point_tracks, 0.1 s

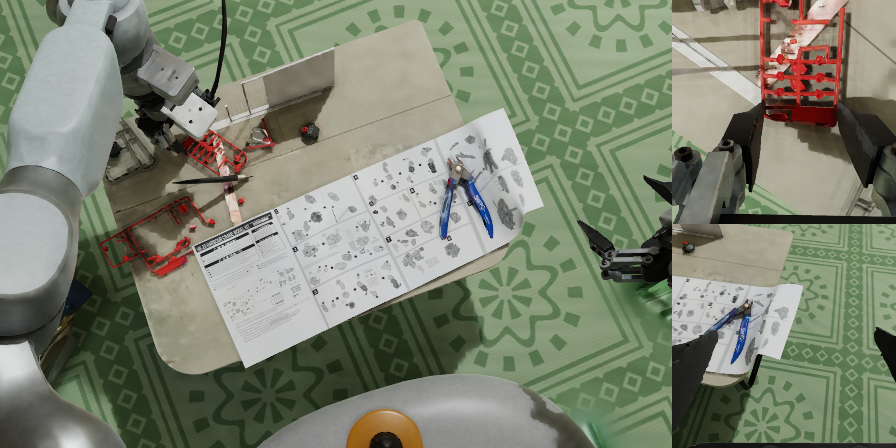R 320 -28 968, -44 -53 72, 84 -54 12, 92. L -199 -121 1173, 17 33 93, -57 80 -18, 44. Camera 1138, 0 -21 -98
0: (689.8, 258.6, 0.881)
1: (573.3, 226.0, 0.961)
2: (650.6, 174.4, 0.974)
10: (163.0, 98.0, 1.062)
11: (180.2, 155.9, 1.168)
12: (207.4, 120.2, 1.179)

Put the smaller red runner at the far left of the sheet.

10: (164.5, 97.6, 1.062)
11: (182.9, 153.8, 1.168)
12: (207.6, 121.4, 1.179)
